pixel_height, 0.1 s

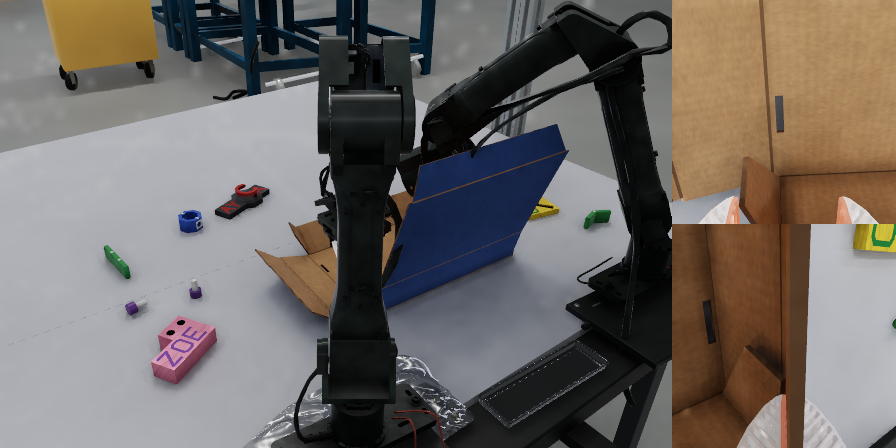R 292 546 953, 54 78 32, 67 -63 40, 3. L 34 544 798, 7 100 -4, 85 -4 52, 39. Camera 625, 0 51 86, 100 0 0

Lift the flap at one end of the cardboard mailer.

R500213080500500500498 L352252089506519509507
